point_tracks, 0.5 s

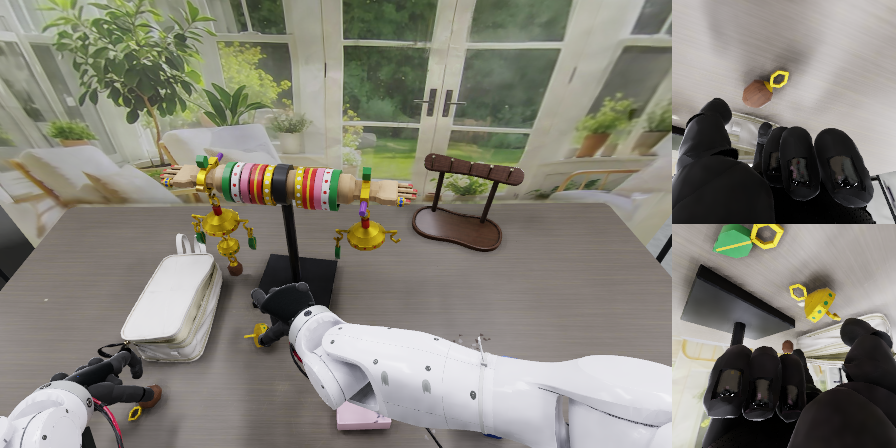R -128 187 703, -52 58 63, 18 79 -58, 61, tips -37 -114 209, -23 -186 206, -10 -117 108, 4 -115 106, 15 -113 97. L -343 288 627, 52 49 70, -66 -30 69, 46, tips -27 131 200, -11 176 192, -8 129 111, 4 125 96, 20 119 86. Camera 690, -1 -73 -68
0: (298.5, 291.7, 0.628)
1: (268.9, 301.2, 0.726)
2: (272.1, 340.5, 0.679)
3: (-0.037, -0.114, 0.209)
4: (-0.023, -0.186, 0.206)
5: (-0.010, -0.117, 0.108)
6: (0.004, -0.115, 0.106)
7: (0.015, -0.113, 0.097)
10: (66.3, 376.7, 0.542)
11: (133.3, 378.3, 0.650)
12: (144.1, 401.8, 0.604)
13: (-0.027, 0.131, 0.200)
14: (-0.011, 0.176, 0.192)
15: (-0.008, 0.129, 0.111)
16: (0.004, 0.125, 0.096)
17: (0.020, 0.119, 0.086)

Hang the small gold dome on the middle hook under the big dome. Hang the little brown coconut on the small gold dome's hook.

0: (282.8, 292.3, 0.630)
1: (262.6, 302.3, 0.736)
2: (270.5, 341.8, 0.691)
3: (-0.037, -0.115, 0.209)
7: (0.015, -0.113, 0.096)
10: (66.3, 376.7, 0.542)
11: (133.2, 378.0, 0.650)
12: (144.2, 402.1, 0.603)
14: (-0.011, 0.175, 0.192)
16: (0.004, 0.125, 0.097)
